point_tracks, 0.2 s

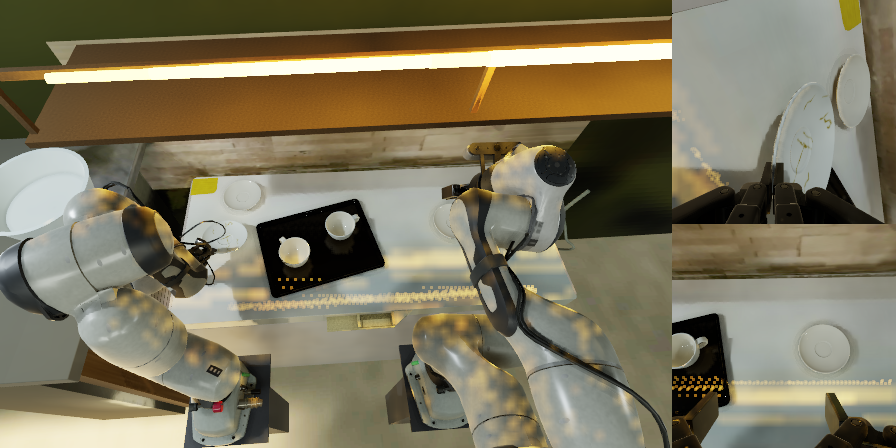R 329 -73 921, -4 5 100, 100 -4 4, 88. L -414 92 1204, 28 -19 94, 27 -92 -27, 4. Camera 1152, 0 -52 -85
0: (486.0, 188.3, 0.801)
1: (443.8, 196.1, 0.918)
2: (485.3, 194.6, 0.923)
10: (188.0, 261.7, 1.091)
11: (212.7, 248.1, 1.201)
12: (211.4, 254.6, 1.207)

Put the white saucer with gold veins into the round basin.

10: (187.2, 261.9, 1.091)
11: (211.8, 248.7, 1.201)
12: (210.7, 254.2, 1.207)
